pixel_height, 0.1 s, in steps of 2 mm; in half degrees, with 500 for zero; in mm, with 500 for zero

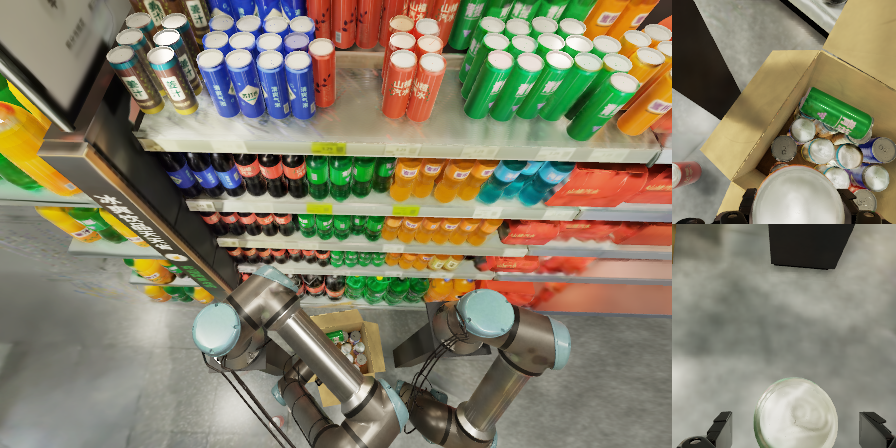R 375 1870 -63, -3 97 26, 99 0 15, 88. L -35 1552 98, -11 98 19, 76 -4 65, 57. Camera 2001, 0 89 45, 100 0 0

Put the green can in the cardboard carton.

R412408060500500500460 L325360212499454500460
